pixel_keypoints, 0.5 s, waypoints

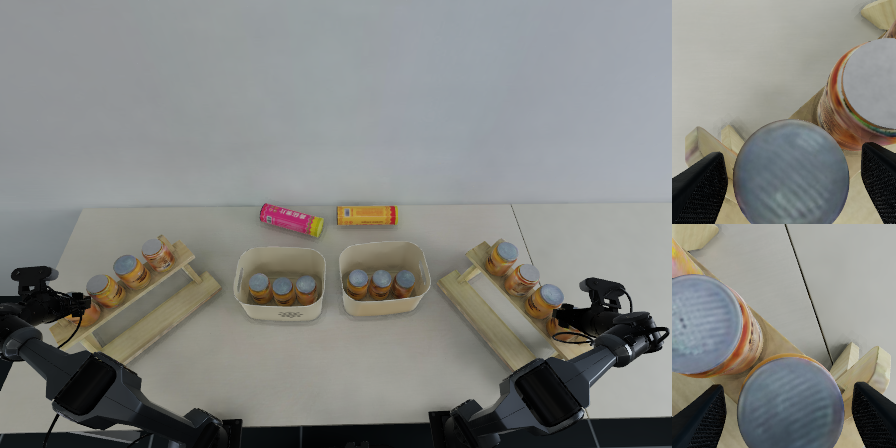R 583 227 901, 12 12 99, 97 21 -14, 74. L -650 191 905, -9 5 99, 99 -8 9, 73. Camera 1085, 1 -57 -82

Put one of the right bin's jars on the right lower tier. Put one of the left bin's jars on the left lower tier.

R758643444706625451751632453 L205621437261602450213614440
